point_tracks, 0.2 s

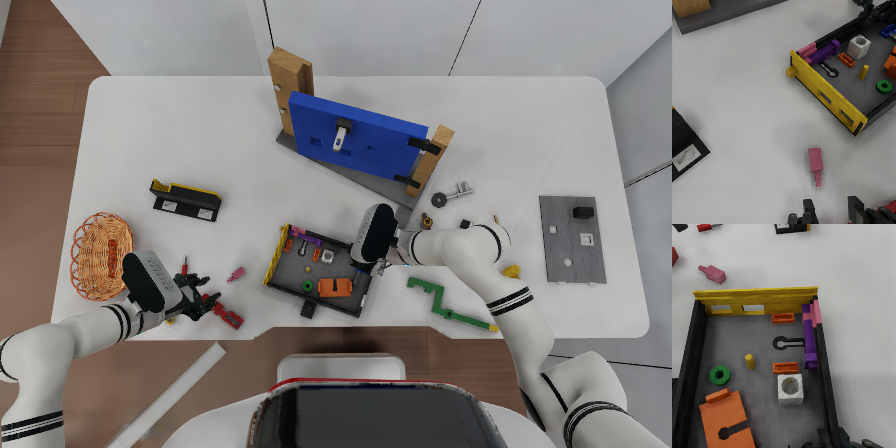R 40 53 863, -48 7 87, 33 -91 25, 8. L -247 126 808, 38 -9 92, 62 77 -18, 32. Camera 872, 1 -25 -97
0: (390.3, 248.8, 0.758)
1: (353.3, 256.0, 0.859)
2: (357.6, 243.4, 0.866)
10: (159.2, 307.0, 0.698)
11: (215.0, 300.7, 0.804)
12: (199.8, 279.2, 0.813)

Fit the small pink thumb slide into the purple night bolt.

0: (390.4, 248.7, 0.758)
1: (353.9, 254.2, 0.860)
2: (357.0, 245.2, 0.865)
10: (160.0, 306.5, 0.698)
11: (215.7, 299.8, 0.803)
12: (200.6, 278.5, 0.812)
